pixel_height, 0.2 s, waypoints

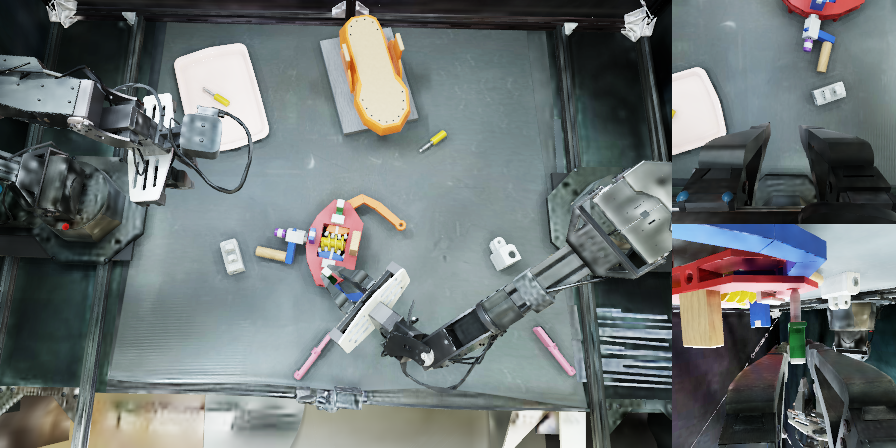R -5 845 161, -65 48 58, -67 -1 -74, 11. L -213 738 292, 32 95 0, -2 0 -100, 24. Camera 937, 1 96 28, 100 -1 0

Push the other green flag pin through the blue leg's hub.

R328275081500501498489 L191174199500500500501
